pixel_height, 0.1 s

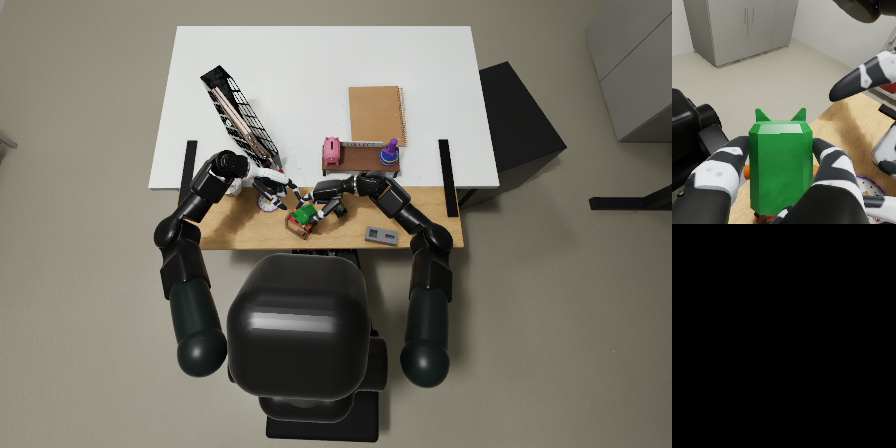R -84 939 350, -72 43 -54, -66 -17 73, 45, tips 9 38 211, 15 96 203, -3 55 138, -25 64 135, -47 75 136. L -117 940 385, 72 22 -66, 41 64 65, 74, tips 4 28 177, 14 149 185, 25 88 133, 47 96 126, 69 107 120. Camera 1120, 1 95 32, 100 -1 0

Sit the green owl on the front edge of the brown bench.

R303216179497498500455t500499500i500500500 L300203175493505506506t500500500i500500500
